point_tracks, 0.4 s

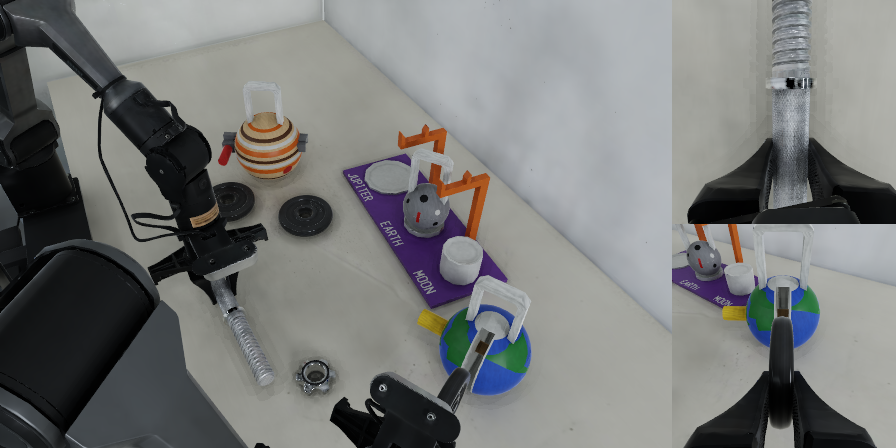R 104 205 579, 50 -16 85, 82 40 -40, 15. L -167 96 807, 11 79 60, -88 36 -32, 24. Camera 669, -1 -71 -71
0: (387.6, 485.0, 0.476)
1: (420.6, 411.1, 0.586)
2: (451.0, 429.4, 0.572)
10: (200.5, 224.6, 0.736)
11: (207.0, 296.1, 0.800)
12: (235.6, 284.1, 0.814)

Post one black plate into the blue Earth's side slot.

0: (387.8, 485.1, 0.476)
1: (427.2, 415.1, 0.583)
2: (444.4, 425.5, 0.575)
10: (200.5, 230.6, 0.747)
11: (213.6, 297.4, 0.816)
12: (226.4, 292.1, 0.822)
